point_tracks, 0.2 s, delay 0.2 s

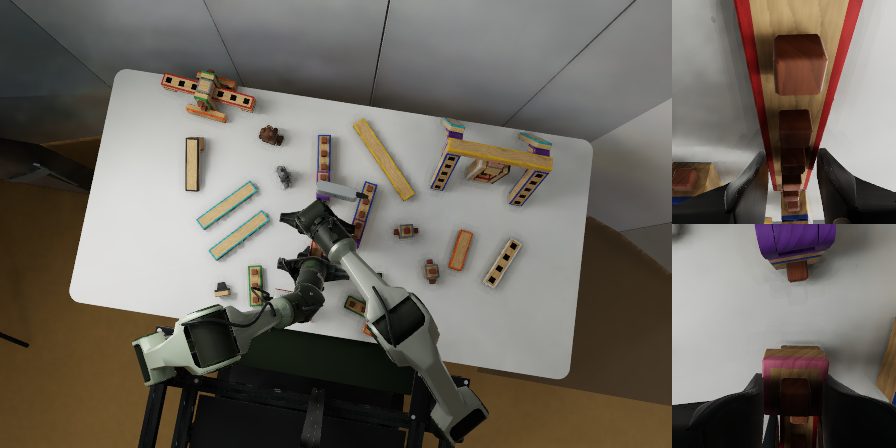R -41 2 1240, -2 6 100, 98 18 1, 31. L -47 74 1275, 8 -39 92, -99 -17 2, 31. Camera 1295, 0 -11 -99
0: (317.3, 221.8, 1.120)
1: (307.4, 223.1, 1.240)
2: (329.1, 227.0, 1.240)
10: (309.5, 279.8, 1.166)
11: (305.3, 253.2, 1.276)
12: (326.6, 256.9, 1.275)

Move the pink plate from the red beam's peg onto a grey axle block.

0: (317.3, 221.0, 1.115)
1: (313.8, 223.8, 1.235)
2: (322.4, 225.3, 1.235)
10: (309.5, 279.2, 1.164)
11: (311.8, 253.4, 1.274)
12: (320.1, 254.8, 1.274)
